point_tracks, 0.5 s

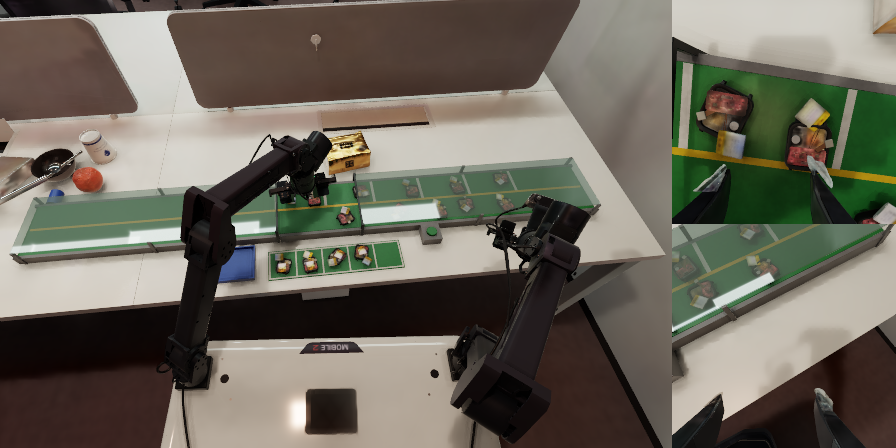R 417 38 809, 26 -7 96, 91 35 -22, 57. L -87 -73 985, -6 27 96, 97 -20 12, 55. Camera 866, 1 -54 -84
0: (537.3, 248.5, 0.694)
1: (505.1, 234.9, 0.818)
2: (540.4, 247.3, 0.801)
10: (302.6, 179.7, 0.870)
11: (317.4, 194.3, 0.990)
12: (290.3, 199.7, 0.981)

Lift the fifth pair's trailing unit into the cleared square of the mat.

0: (537.4, 248.5, 0.694)
1: (504.9, 234.9, 0.818)
2: (540.5, 247.4, 0.801)
10: (297.5, 176.6, 0.875)
11: (310.4, 190.8, 0.997)
12: (283.7, 198.4, 0.982)
